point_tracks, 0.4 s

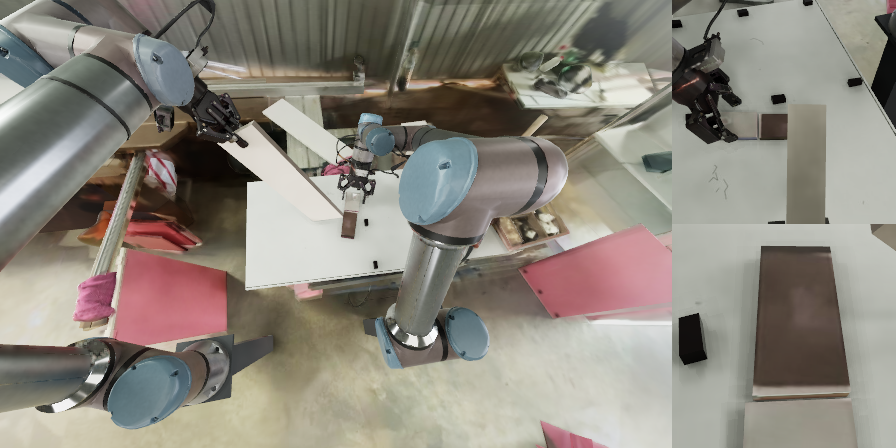R 70 -97 873, -15 82 56, -98 -18 -1, 81. L -230 -208 521, 53 45 72, -15 89 -43, 16. Camera 781, 8 -42 -90
0: (359.1, 173.0, 0.806)
1: (364.8, 202.7, 0.873)
2: (341.0, 198.3, 0.872)
10: (193.9, 97.6, 0.435)
11: (240.6, 145.5, 0.513)
12: (245.7, 135.0, 0.529)

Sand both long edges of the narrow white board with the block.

0: (358.8, 174.2, 0.812)
1: (359.9, 202.8, 0.878)
2: (345.5, 200.2, 0.878)
10: (193.9, 97.6, 0.435)
11: (241.8, 143.2, 0.517)
12: (244.6, 137.3, 0.526)
